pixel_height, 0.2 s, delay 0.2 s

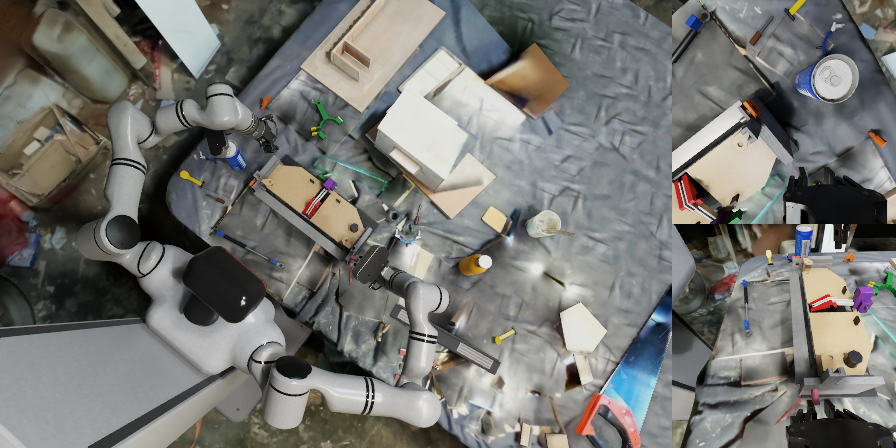R 70 1226 107, -39 87 30, 61 0 79, 19. L -175 1189 440, 20 97 10, -26 -4 96, 31. Camera 1321, 0 98 17, 100 0 0

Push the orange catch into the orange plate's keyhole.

R361263095500500500500 L267129129501479496500
